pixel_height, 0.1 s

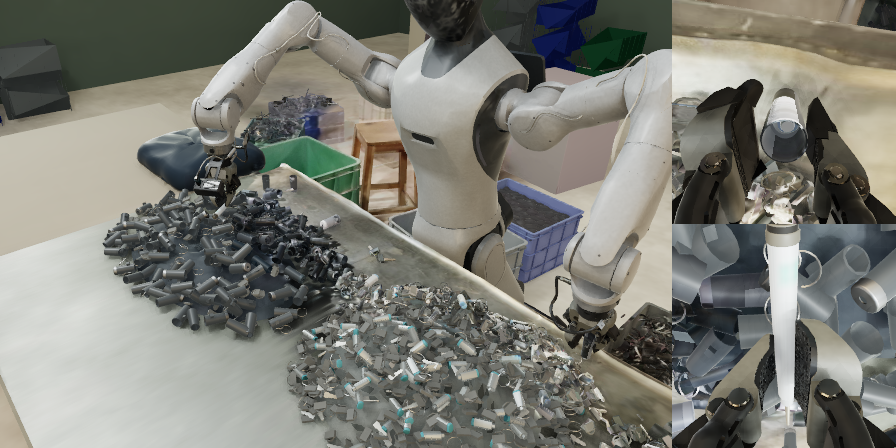R -295 653 1255, -1 100 -4, -97 0 23, 11. L 494 723 796, 23 94 25, 73 0 -68, 23. Camera 761, 0 49 87, 100 0 0

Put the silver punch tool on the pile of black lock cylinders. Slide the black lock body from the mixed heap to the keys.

R225205102500500500489 L589343038500500500477
